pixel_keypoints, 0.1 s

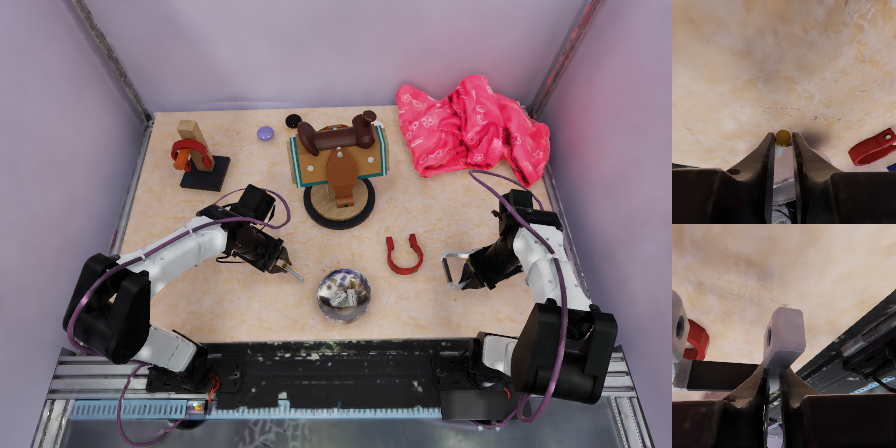R 285 128 915, -8 46 88, 41 82 -39, 8. L -122 94 974, 22 32 92, 52 -84 16, 12. Camera 951, -3 -49 -87

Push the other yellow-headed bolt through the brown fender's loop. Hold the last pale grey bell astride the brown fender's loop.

R637555474621569482629579488 L427545490450532494447544501
